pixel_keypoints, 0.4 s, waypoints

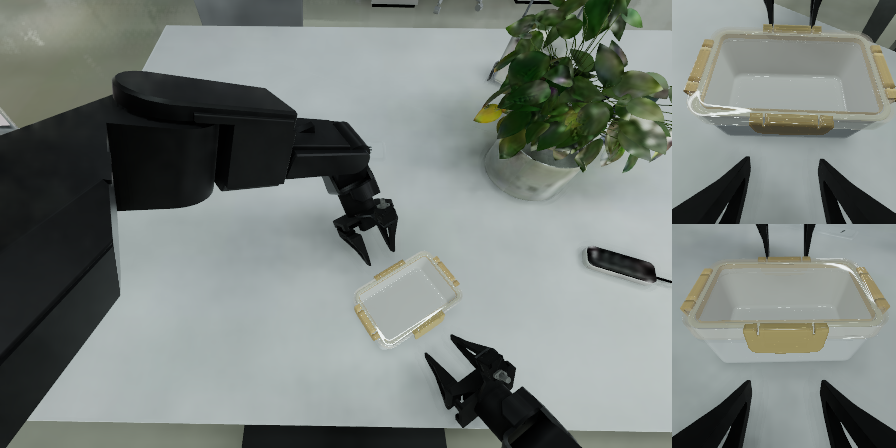R 179 211 498, -44 -42 79, 86 -44 25, 53. L 82 55 569, 40 89 24, -86 45 -25, 52. Base. Camera 593, 0 -49 -87

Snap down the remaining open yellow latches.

R671789495595701502617676490 L518458503531551508552534499 B500500500
